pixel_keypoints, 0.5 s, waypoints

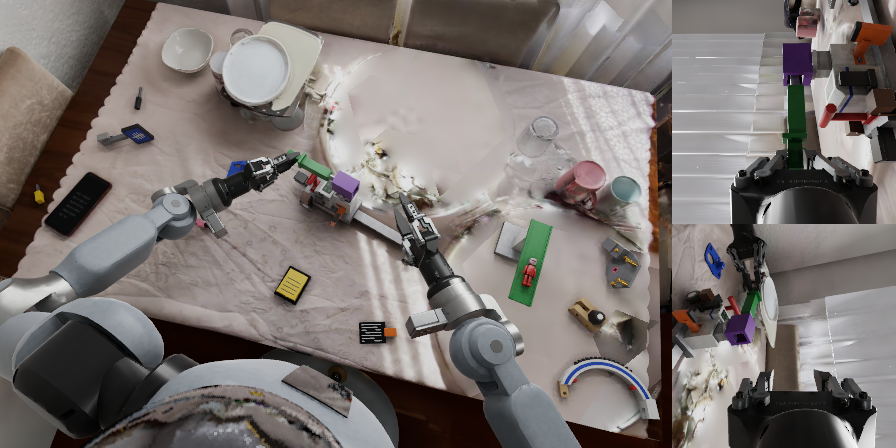R 119 -34 821, -36 -79 49, 7 -55 -83, 49. L -89 -150 979, 88 -45 17, 0 35 94, 18. Camera 1011, 0 -35 -94

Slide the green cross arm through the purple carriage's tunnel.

R592552500560487497566457503 L416438497465407489465400506
